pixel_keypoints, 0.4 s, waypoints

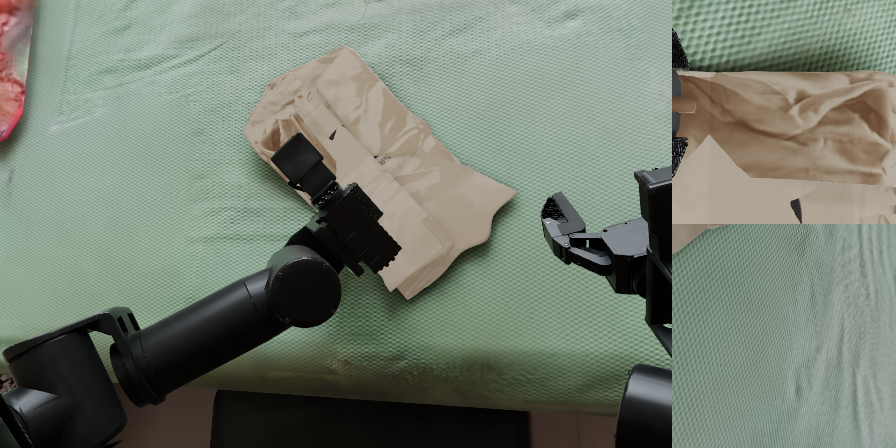R 304 -52 679, -3 -60 80, 95 -26 -15, 82. L -2 -25 890, -12 -13 99, 74 -68 0, 10. Camera 853, -23 -26 -94

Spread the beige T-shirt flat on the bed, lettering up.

L493473442498448448486458450
